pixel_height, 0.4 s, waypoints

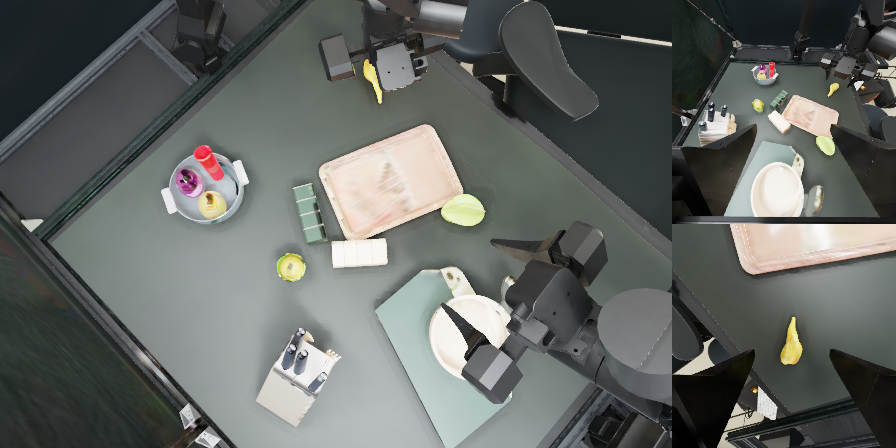R 68 673 391, 6 100 6, -96 7 -26, 86. L 147 481 29, -58 65 49, 64 -1 77, 86. Camera 756, -1 98 18, 100 1 0

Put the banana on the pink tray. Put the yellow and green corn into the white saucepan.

R376057067504505510500 L476278275500500500501
